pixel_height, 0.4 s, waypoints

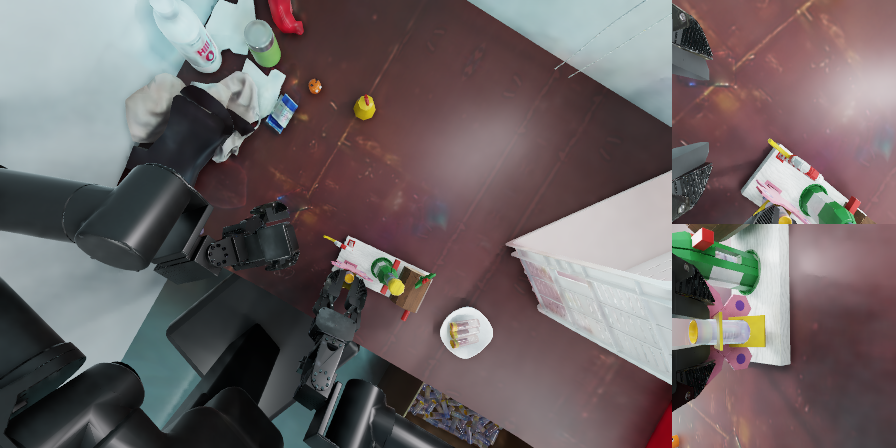R 28 679 -165, 28 77 57, -90 0 44, 22. L -100 627 -49, 41 90 11, 25 0 -97, 57. Camera 778, 0 100 -5, 100 0 0

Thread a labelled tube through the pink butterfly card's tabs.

R348278091499499500489 L291231152500500500501
